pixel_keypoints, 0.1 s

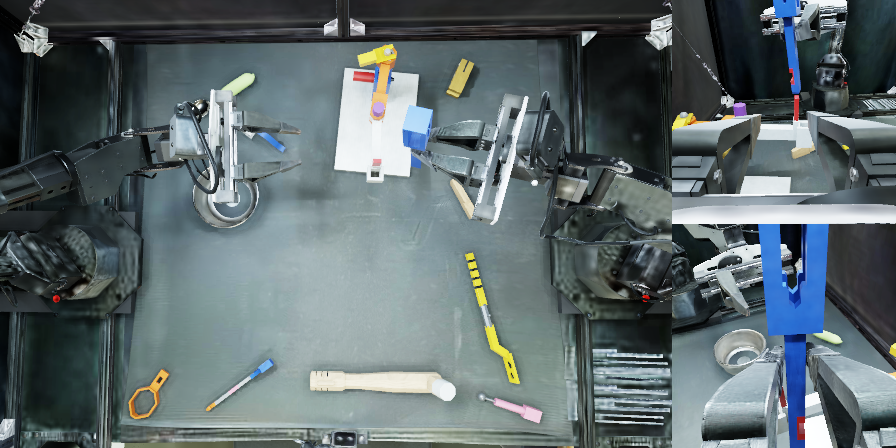R 106 -97 568, -95 -25 19, 27 -96 10, 12. L -59 -106 633, 100 -1 -5, 0 100 -2, 35. Camera 855, -2 -8 -100

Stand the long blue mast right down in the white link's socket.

R675435497572429480574405476 L372387500458413500457359500
